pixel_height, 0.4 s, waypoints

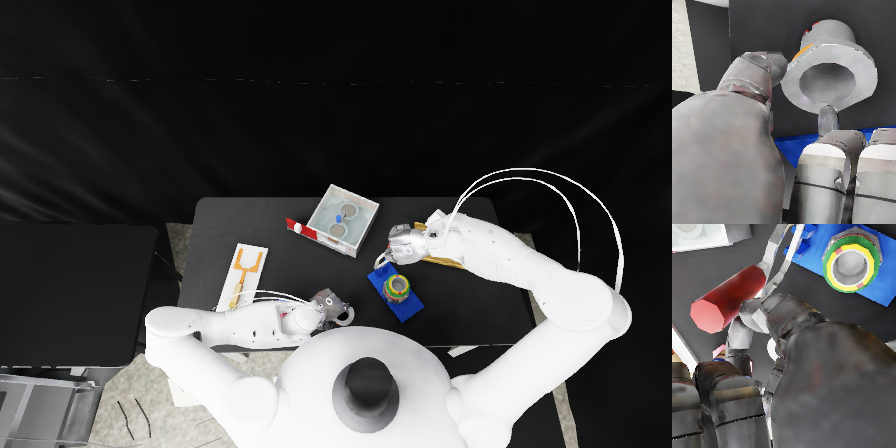R 165 996 418, -14 84 52, 98 3 22, 0, tips -33 -96 186, -33 -99 187, -18 -80 94, 2 -80 88, 23 -81 82. L -11 1195 262, 0 100 0, 60 0 80, 44, tips -43 75 196, -42 126 197, -17 77 97, 3 78 91, 24 78 85. Camera 1295, -1 90 45, 100 1 0

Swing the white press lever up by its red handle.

R391242299506500501500 L335318100500500500502t500501500i500500500
